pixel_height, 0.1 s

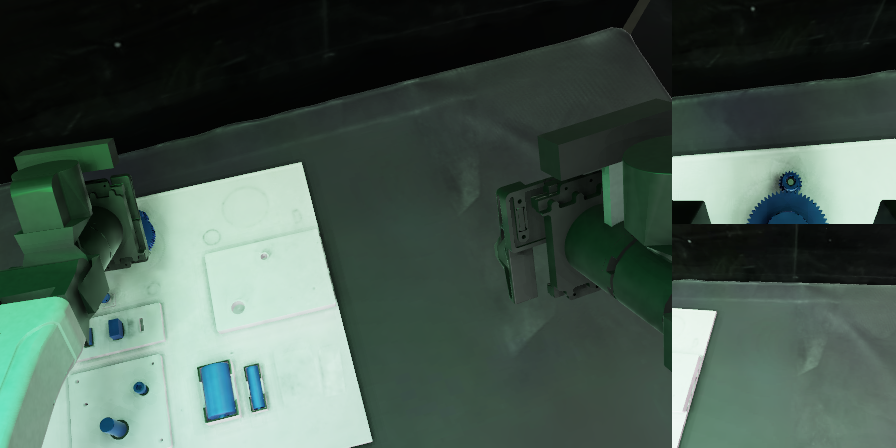R 176 520 224, -25 65 72, 95 0 32, 73. L -275 693 309, -11 69 71, 99 0 16, 30. Camera 757, -2 91 42, 100 2 0

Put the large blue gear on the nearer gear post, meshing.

R540243236500500500500 L123241054499498500470
